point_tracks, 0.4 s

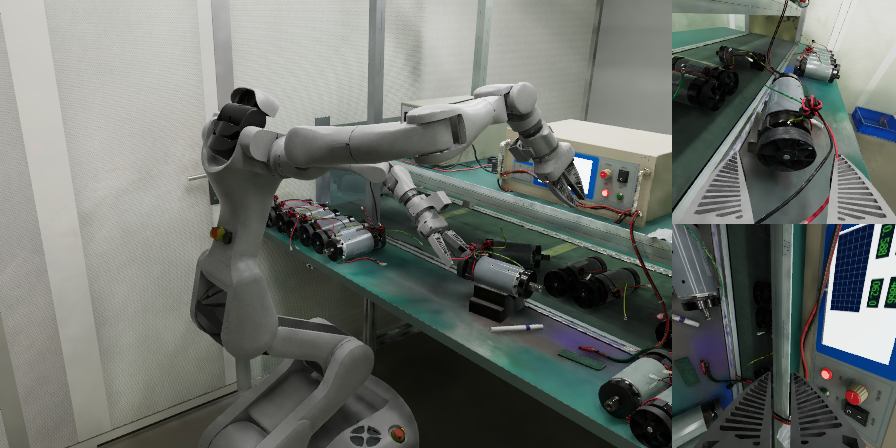R 603 -61 1482, 62 66 43, 63 -74 24, 22. L 372 108 1752, 54 74 -41, -68 10 -73, 119. Base. Camera 815, 0 -94 -34
0: (554.8, 166.0, 1.430)
1: (572.1, 205.7, 1.477)
2: (581.1, 193.5, 1.487)
10: (436.9, 230.2, 1.801)
11: (448.6, 263.7, 1.702)
12: (473.4, 257.1, 1.803)
base: (0.000, 0.000, 0.000)

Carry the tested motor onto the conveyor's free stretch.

0: (548.4, 181.2, 1.448)
1: (557.0, 225.9, 1.492)
2: (569.9, 210.0, 1.514)
10: (436.9, 230.2, 1.801)
11: (448.6, 263.7, 1.702)
12: (473.5, 257.1, 1.803)
